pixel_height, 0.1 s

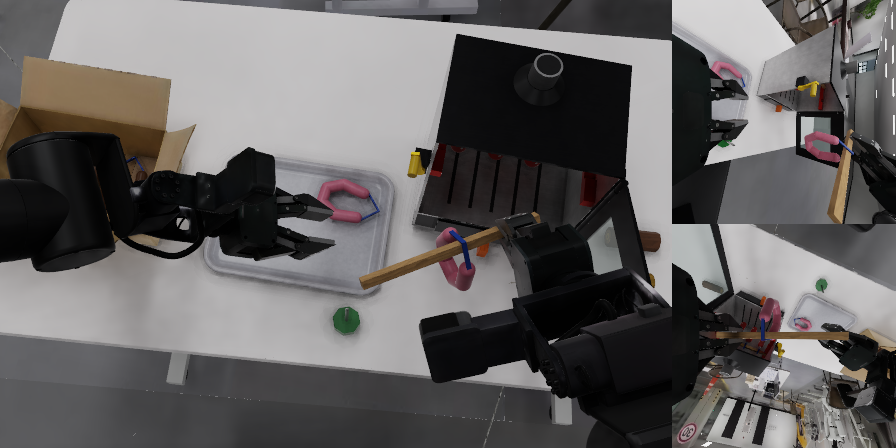R 178 601 231, -9 69 71, -26 -71 66, 10. L -20 739 288, 82 56 7, 7 3 -100, 32. Camera 894, 0 93 37, 100 0 0

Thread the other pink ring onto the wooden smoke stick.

R514232293500500500490 L317210143501507517499
